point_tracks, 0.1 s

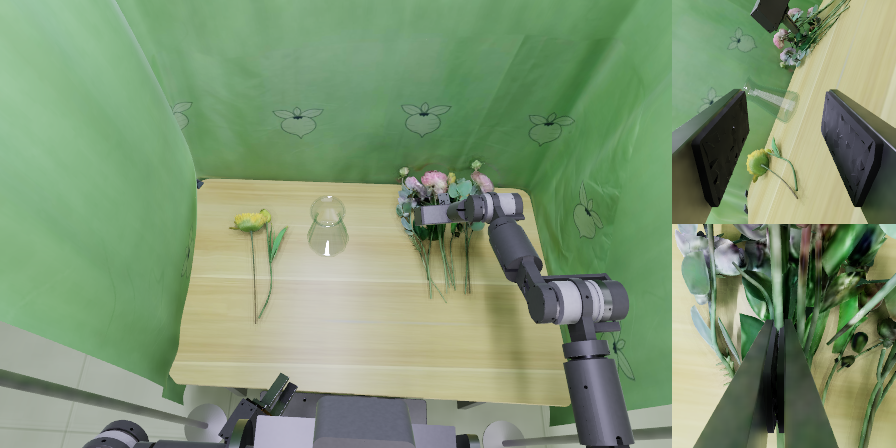R 271 -20 1296, -4 4 100, 100 -8 5, 0. L -110 356 1071, 51 -74 44, 33 64 69, 39. Camera 1246, 1 -43 -90
0: (449.7, 213.9, 1.176)
1: (433.5, 217.0, 1.295)
2: (440.9, 216.4, 1.296)
10: (254.5, 435.4, 1.019)
11: (291.6, 390.3, 1.091)
12: (280.9, 379.4, 1.051)

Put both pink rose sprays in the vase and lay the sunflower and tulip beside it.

0: (451.0, 213.3, 1.162)
1: (434.5, 216.2, 1.282)
2: (442.0, 215.6, 1.283)
10: (254.5, 435.2, 1.019)
11: (291.6, 390.1, 1.092)
12: (280.9, 379.2, 1.051)
